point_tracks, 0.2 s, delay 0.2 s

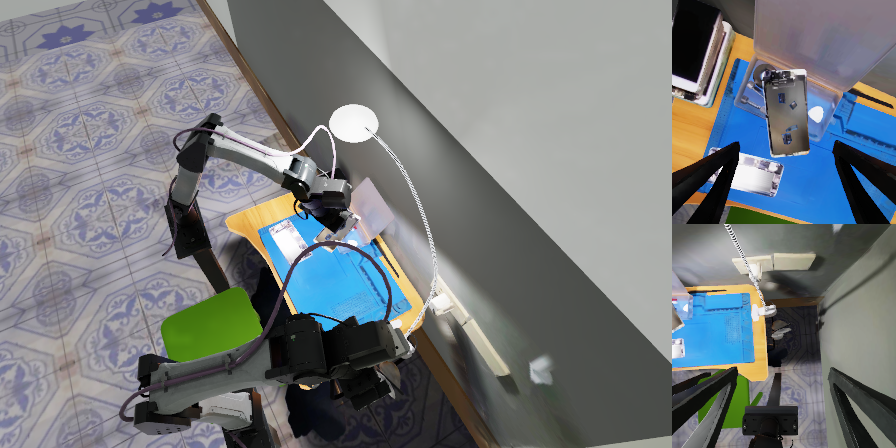R 60 257 743, 43 33 84, 40 76 -51, 90. L -18 -20 1148, 28 30 91, 75 53 -40, 90. Camera 1074, 0 -54 -84
0: (341.1, 359.7, 0.642)
1: (355.6, 336.1, 0.770)
2: (381.9, 391.7, 0.715)
10: (316.2, 202.4, 1.039)
11: (344.1, 227.3, 1.127)
12: (315.7, 207.3, 1.170)

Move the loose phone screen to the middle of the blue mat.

10: (321.0, 211.3, 1.054)
11: (347.7, 233.6, 1.146)
12: (318.2, 214.7, 1.186)
